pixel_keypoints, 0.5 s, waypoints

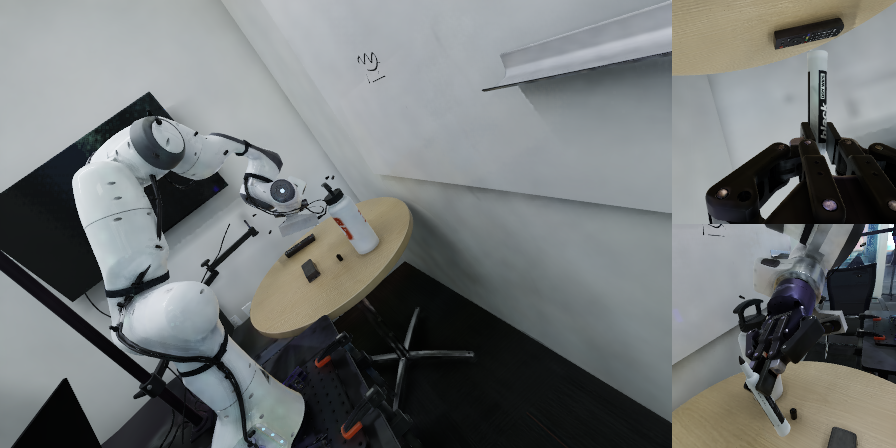R -168 -46 1308, -4 14 99, -93 34 -9, 16. Camera 546, -56 -76 -34

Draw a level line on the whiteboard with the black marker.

R466509601465514591461519590
